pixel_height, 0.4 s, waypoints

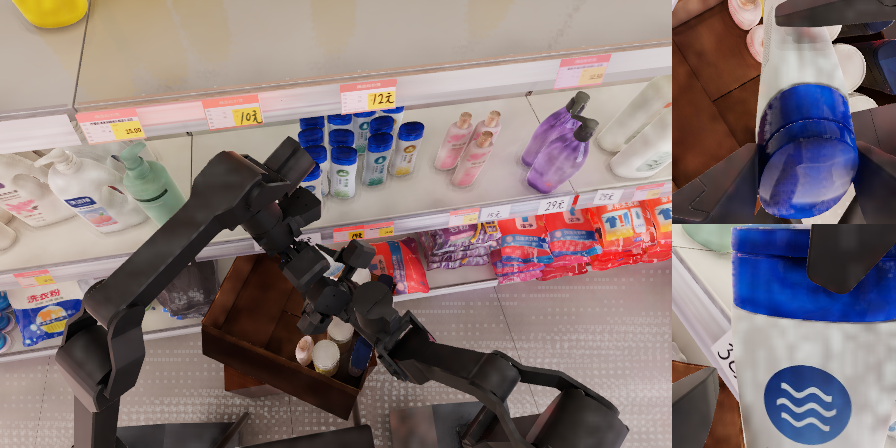R -42 673 256, -66 24 71, 52 -52 67, 70. L -70 627 251, 23 97 -4, 64 -18 -75, 30. Camera 781, 1 89 45, 100 -1 0

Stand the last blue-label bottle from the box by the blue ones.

R310264107500500500471 L293257154500500500488
